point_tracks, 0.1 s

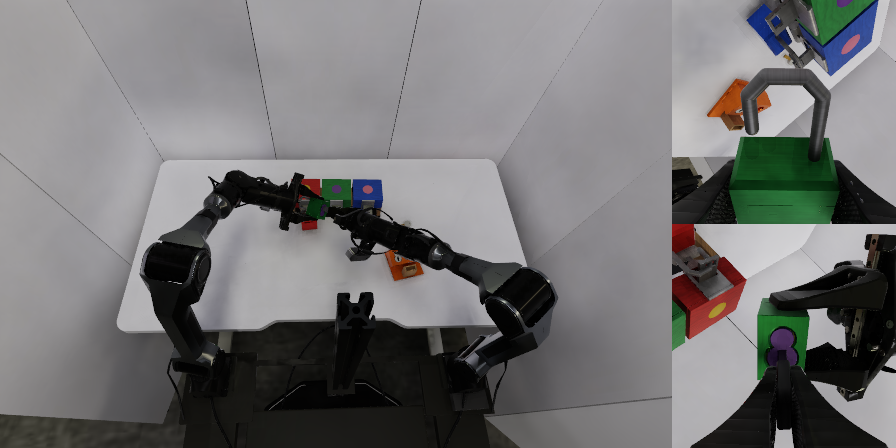R -5 -29 903, -74 -33 59, -61 -3 -79, 7. L -54 -43 936, 81 18 56, 30 -94 -14, 48. Camera 1003, 2 -50 -86
0: (372.3, 228.5, 0.833)
1: (337.2, 212.6, 0.914)
2: (330.6, 212.0, 0.893)
10: (273.2, 197.1, 0.869)
11: (319.1, 194.8, 0.932)
12: (311.3, 219.8, 0.941)

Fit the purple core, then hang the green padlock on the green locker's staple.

0: (381.5, 232.2, 0.820)
1: (344.4, 216.2, 0.899)
2: (339.6, 215.3, 0.883)
10: (273.7, 197.3, 0.869)
11: (317.2, 203.3, 0.934)
12: (314.3, 212.4, 0.937)
